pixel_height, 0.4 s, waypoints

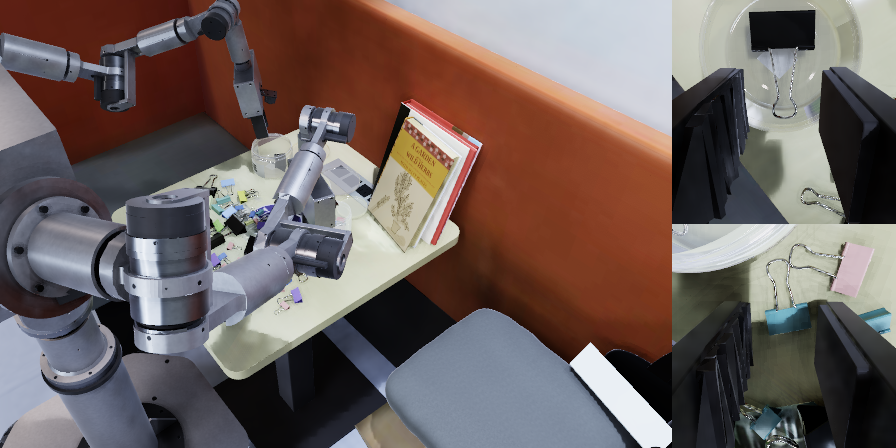R -55 914 926, 0 100 0, 41 1 -91, 27. L -180 820 1192, 14 99 2, 10 0 -99, 30. Camera 939, 0 69 72, 100 1 0

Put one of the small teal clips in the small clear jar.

R313240015500501500482 L261128120500500500499
